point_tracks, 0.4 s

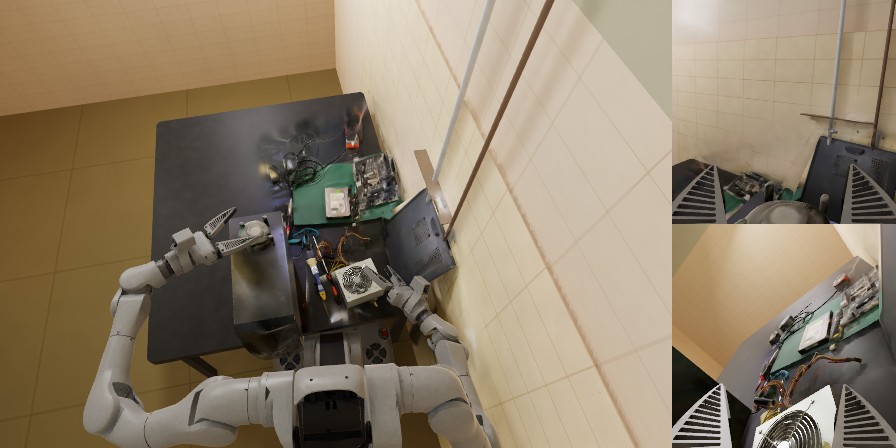R 150 163 1496, -55 -56 61, 71 6 70, 106. L -279 1 1255, 80 -49 36, 61 65 -46, 118. Camera 1537, -2 -51 -86
0: (399.0, 291.2, 1.422)
1: (365.9, 269.3, 1.451)
2: (388.3, 268.9, 1.540)
10: (208.1, 244.3, 1.212)
11: (255.8, 239.5, 1.224)
12: (232.7, 209.8, 1.287)

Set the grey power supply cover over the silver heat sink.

0: (398.9, 291.2, 1.422)
1: (365.9, 269.3, 1.451)
2: (388.3, 268.9, 1.540)
10: (225.2, 229.4, 1.230)
11: (271.5, 222.2, 1.230)
12: (248.9, 197.5, 1.310)
